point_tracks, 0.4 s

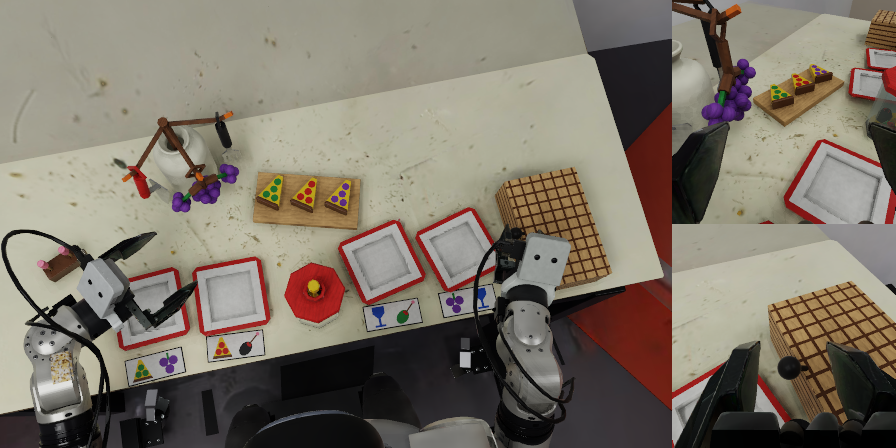R 254 13 851, 17 -74 65, 98 18 -5, 40. L -216 49 820, 72 -57 39, 67 71 -21, 82. Camera 935, 0 -29 -96
0: (527.0, 307.3, 0.772)
1: (502.3, 229.9, 0.852)
2: (546.7, 238.0, 0.849)
10: (88.3, 319.6, 0.772)
11: (194.0, 290.3, 0.809)
12: (145.6, 233.6, 0.830)

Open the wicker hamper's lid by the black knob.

0: (507.7, 312.4, 0.785)
1: (497.6, 236.1, 0.866)
2: (539.8, 250.2, 0.860)
